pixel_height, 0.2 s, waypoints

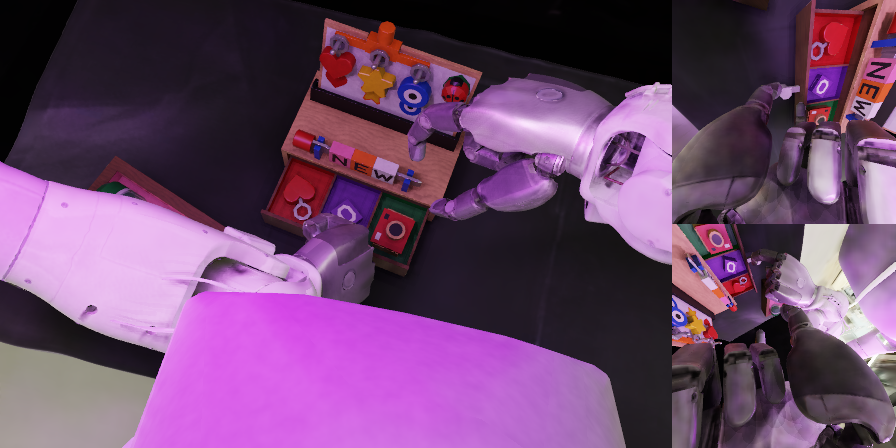R 94 525 197, -48 87 -14, 30 1 -96, 44, tips -52 -69 200, -49 -122 199, -26 -77 97, -6 -78 92, 12 -86 82. L -16 721 165, -20 86 47, 92 0 39, 35, tips -49 74 196, -46 120 196, -27 81 95, -5 83 90, 13 89 80. Camera 794, 0 96 28, 100 0 0

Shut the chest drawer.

R435180269500500500502t500500500i500500500 L324259066500500500501t500500500i500500500m500500500
